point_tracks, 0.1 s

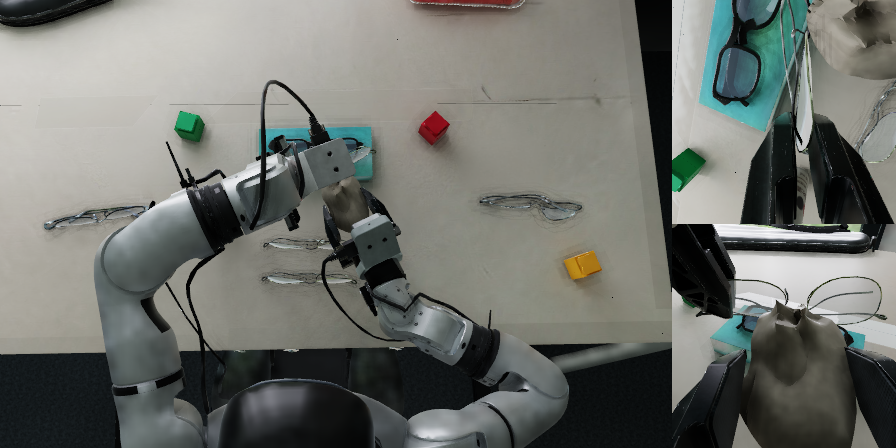R 14 -28 773, -43 -82 38, 90 -43 8, 54. L -55 -59 776, 10 -11 99, 38 92 6, 7. Camera 861, 1 -18 -98
0: (386.5, 278.7, 0.728)
1: (322.2, 215.4, 0.770)
2: (370.2, 192.6, 0.776)
10: (278.9, 184.9, 0.658)
11: (300.2, 190.4, 0.777)
12: (292.8, 172.4, 0.775)

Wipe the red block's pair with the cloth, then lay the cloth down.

0: (395.3, 273.1, 0.727)
1: (334.6, 207.3, 0.768)
2: (375.8, 188.3, 0.773)
10: (279.7, 185.8, 0.658)
11: (300.4, 189.4, 0.777)
12: (294.8, 176.1, 0.776)
